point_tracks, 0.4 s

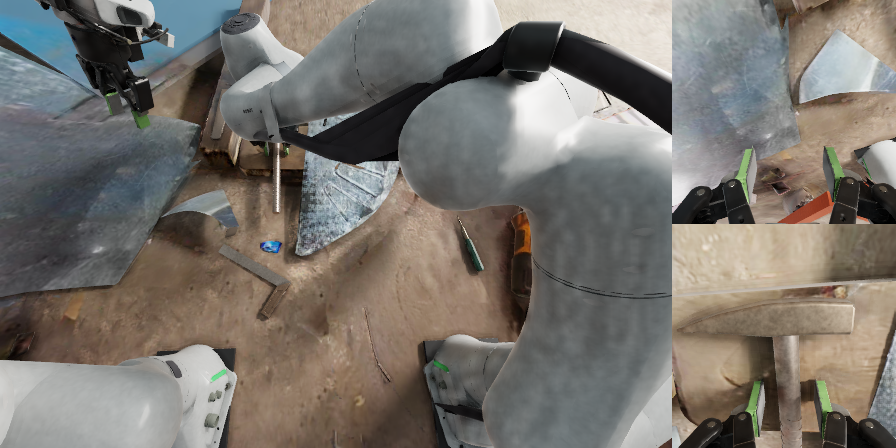R -165 -207 794, -1 38 93, 100 -3 2, 47. L -412 -216 571, -18 63 75, 87 45 -17, 64. Camera 710, 2 -38 -93
0: (267.8, 118.8, 0.683)
1: (264.6, 150.1, 0.793)
2: (288.9, 149.6, 0.795)
10: (105.0, 51.2, 0.481)
11: (146.5, 124.7, 0.564)
12: (115.0, 108.4, 0.578)

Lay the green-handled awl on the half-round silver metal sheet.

0: (269.9, 110.3, 0.647)
1: (266.3, 144.5, 0.757)
2: (291.6, 143.9, 0.759)
10: (105.9, 50.9, 0.482)
11: (147.1, 124.3, 0.565)
12: (115.6, 107.9, 0.580)
